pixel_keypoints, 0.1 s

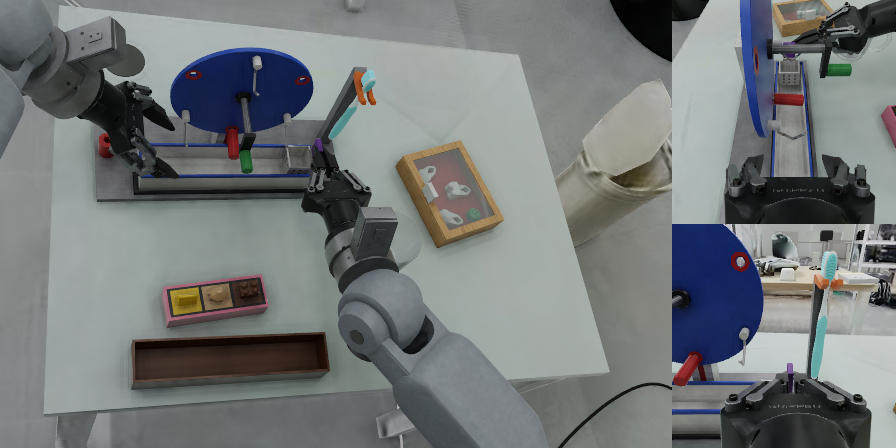R -24 -105 975, -24 -71 67, 94 -2 33, 7. L -216 -97 913, 37 29 88, 17 91 -37, 72. Camera 880, 31 -42 -86

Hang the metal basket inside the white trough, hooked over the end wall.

R502481505474393506488394504 L279332500341439499336345501
